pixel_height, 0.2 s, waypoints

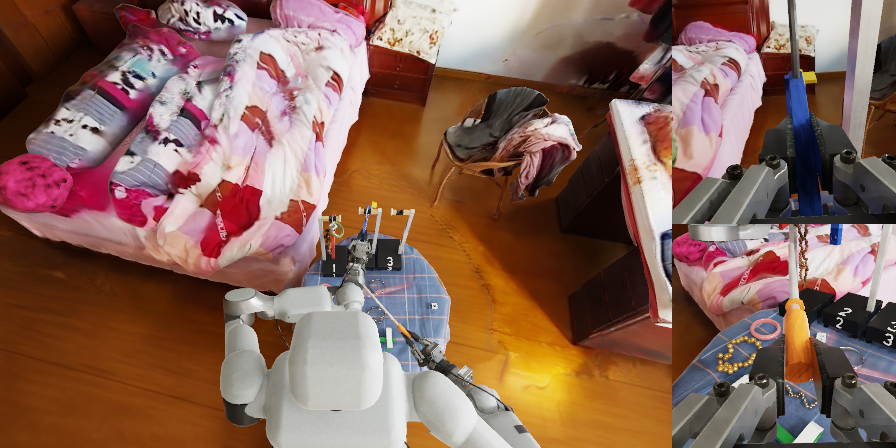R 217 1210 326, -62 25 75, 78 5 63, 18. L 91 1160 700, 20 17 96, 98 0 -21, 10. Camera 1442, -1 84 54, 100 1 0

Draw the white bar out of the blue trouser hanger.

R405333233500500500482 L364233276500500500490
